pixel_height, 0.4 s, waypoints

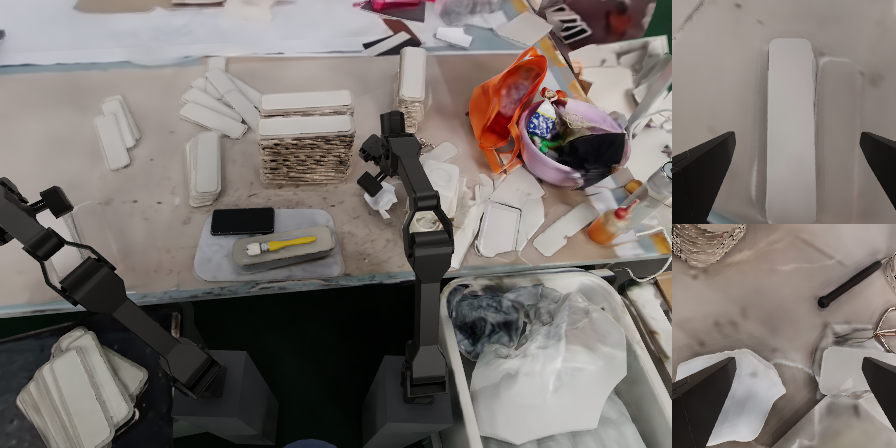R 153 864 731, 1 86 51, 70 -37 61, 86. L -682 802 507, -29 87 39, 80 0 60, 86. Camera 947, 1 84 54, 100 -2 0

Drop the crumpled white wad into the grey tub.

R382176089498561511500 L036223145500500500499
